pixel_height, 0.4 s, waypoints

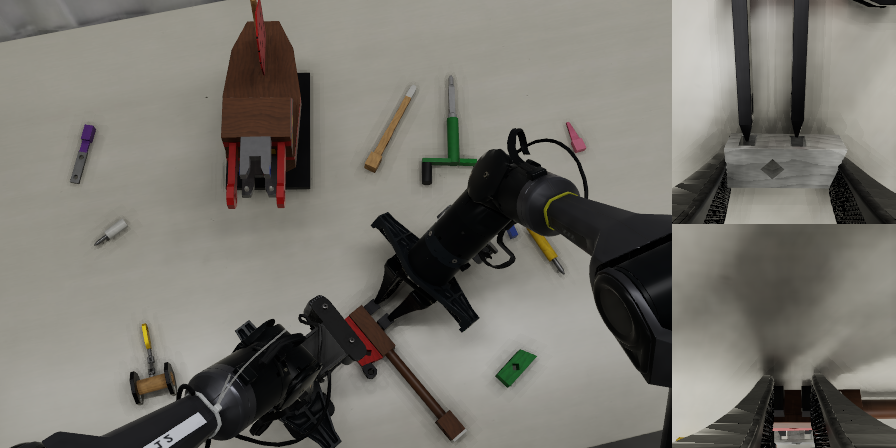R 68 888 209, -50 77 -39, 62 0 -79, 19. L -51 886 103, 0 100 1, 62 0 -79, 53. Camera 904, 0 94 33, 100 0 0

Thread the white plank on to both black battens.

R392304017500500500499 L295389019499500501489
